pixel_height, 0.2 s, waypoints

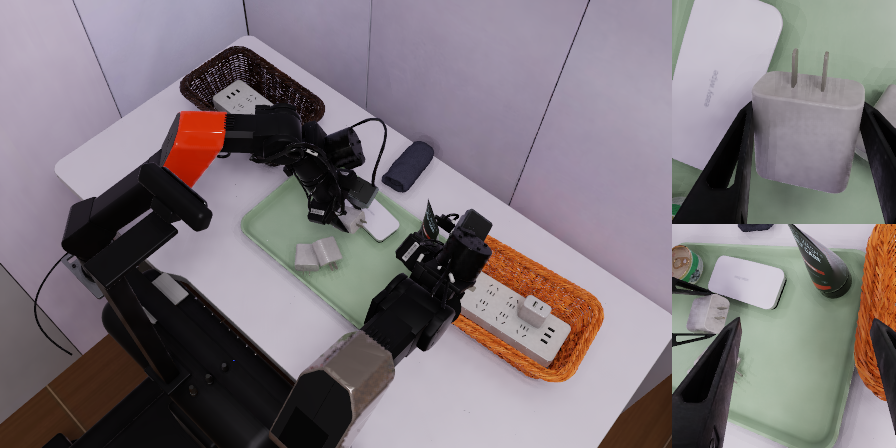R 158 884 534, 15 55 82, 81 40 -42, 62. L 25 1024 680, 48 87 -11, -49 16 -86, 49. Camera 1115, 0 84 55, 100 0 0

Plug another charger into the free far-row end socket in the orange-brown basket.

R434246229496493493501 L354220106489487497457
